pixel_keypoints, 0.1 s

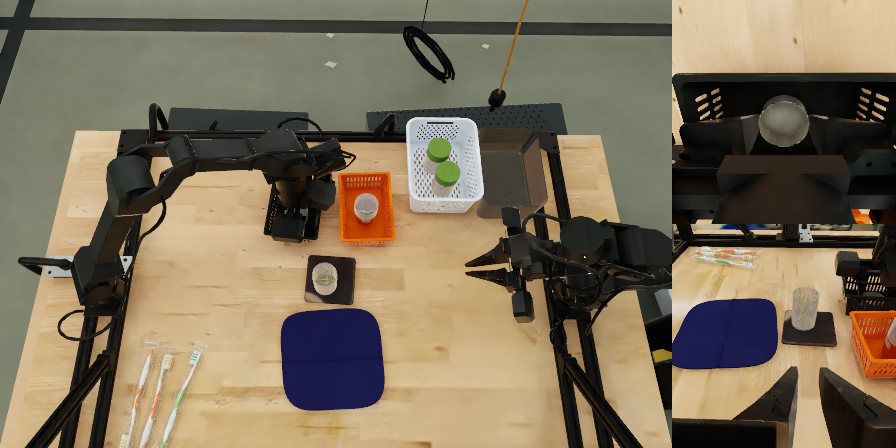R 234 77 881, -91 15 39, 2 -92 39, 11. L -88 -25 1099, 0 39 92, 11 -91 39, 48. Camera 1023, -1 -39 -92

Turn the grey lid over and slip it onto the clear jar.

R710555500636582499635552501 L455444500462463499457501501
